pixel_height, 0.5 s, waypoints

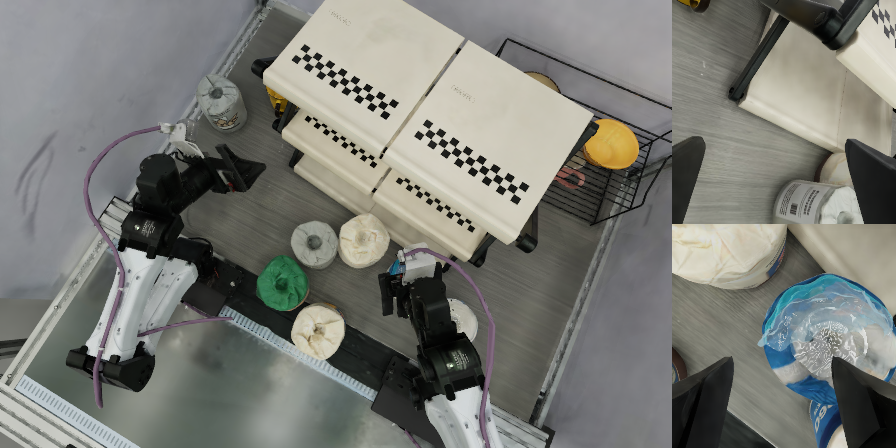R 144 833 48, -15 74 66, 98 0 21, 71. L -202 781 302, 55 37 75, 76 -59 -26, 103. Camera 988, 0 98 21, 100 0 0

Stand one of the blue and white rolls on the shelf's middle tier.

R401278118501500499499 L243164208
